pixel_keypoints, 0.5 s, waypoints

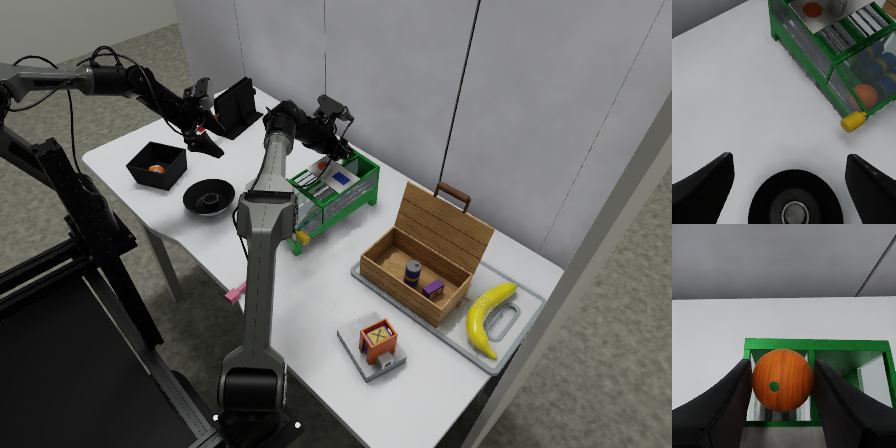R 15 -185 1124, 57 9 82, 67 52 -53, 41. L -271 -192 1069, 63 47 62, 14 72 -68, 79. Camera 836, 0 -69 -73

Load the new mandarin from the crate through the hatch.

R476374506499383504513398508 L339328500382397498384357502
